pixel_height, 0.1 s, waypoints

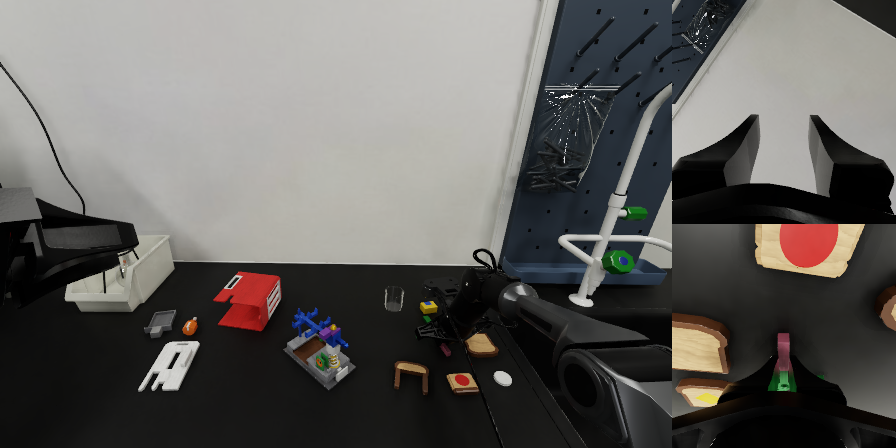R 238 513 554, -8 92 39, -98 0 -21, 9. L -195 127 248, 54 19 82, -71 62 32, 37. Camera 531, 0 39 92, 100 0 0

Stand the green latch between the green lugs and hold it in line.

R443331043501500500491 L111246403500500500501
